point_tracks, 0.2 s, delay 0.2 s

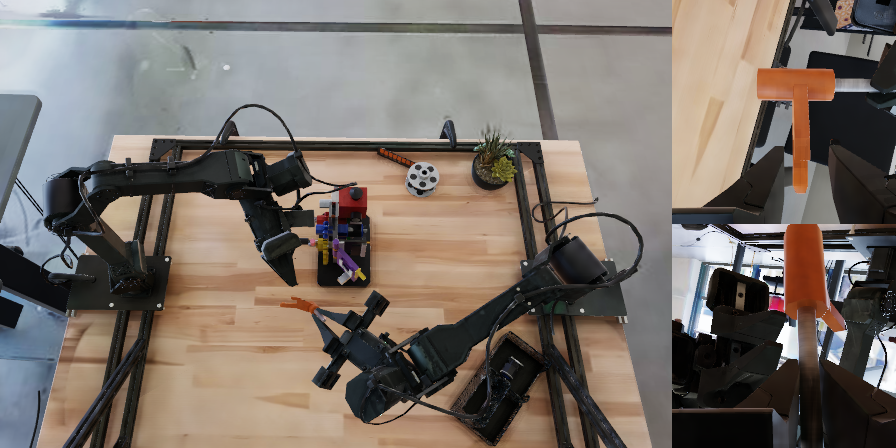R -28 157 803, -72 -44 53, -57 81 -11, 8. L -81 100 844, 39 91 13, 25 4 -97, 17. Camera 1030, 0 -41 -91
0: (373.3, 356.8, 0.739)
1: (324.3, 308.7, 0.804)
2: (314.9, 322.1, 0.801)
10: (263.7, 218.7, 0.828)
11: (292.5, 281.2, 0.826)
12: (289.3, 278.2, 0.862)

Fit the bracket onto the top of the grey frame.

0: (385.7, 350.4, 0.736)
1: (334.4, 309.0, 0.808)
2: (326.9, 317.8, 0.801)
10: (263.8, 218.6, 0.827)
11: (292.5, 281.2, 0.825)
12: (289.3, 278.1, 0.861)
